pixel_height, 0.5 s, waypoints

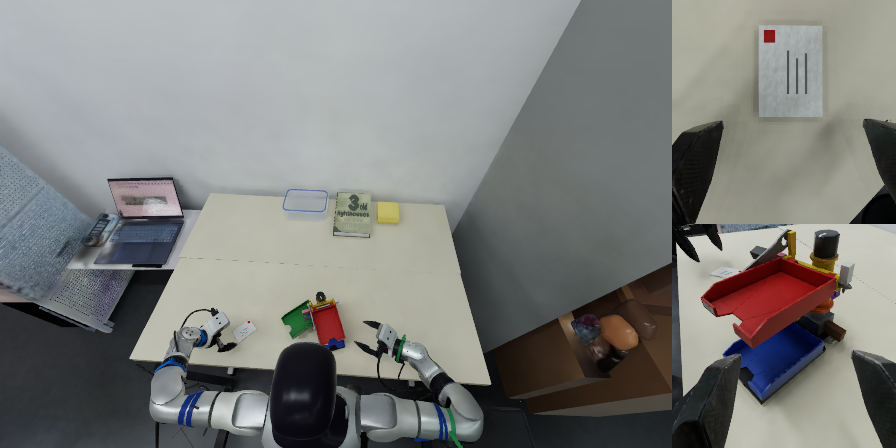R 62 894 267, -86 26 43, 45 0 89, 60. L -386 973 287, 40 86 33, 64 -1 -77, 79. Camera 1021, -2 79 62, 100 2 0

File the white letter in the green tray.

R362333128500500500499 L227336047500498500501
